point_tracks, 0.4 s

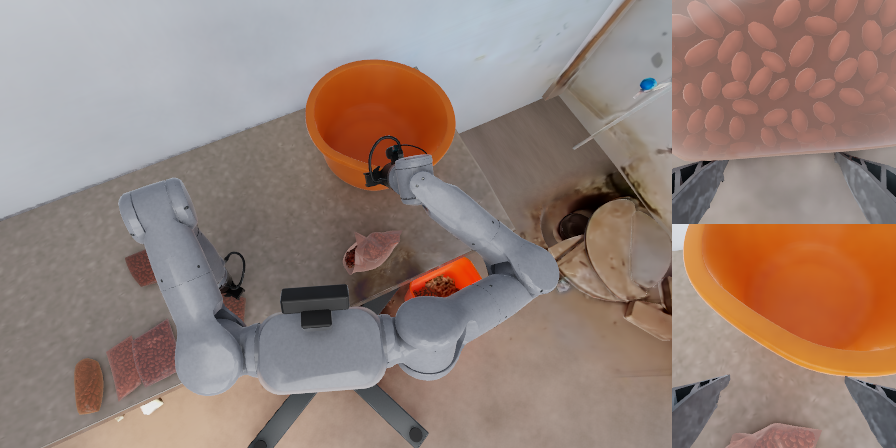R 135 -138 1025, -12 -18 98, 97 -21 9, 82. L -343 202 1201, 1 35 94, -87 -45 18, 79. Camera 1209, -1 -35 -94
0: (397.1, 176.4, 0.908)
1: (366.9, 177.8, 1.021)
2: (402.5, 170.6, 1.029)
10: (218.8, 278.7, 1.088)
11: (217.9, 279.1, 1.210)
12: (242.9, 293.8, 1.192)

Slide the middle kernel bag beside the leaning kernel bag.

10: (213.4, 295.7, 1.071)
11: (216.2, 290.9, 1.197)
12: (235.1, 313.6, 1.170)
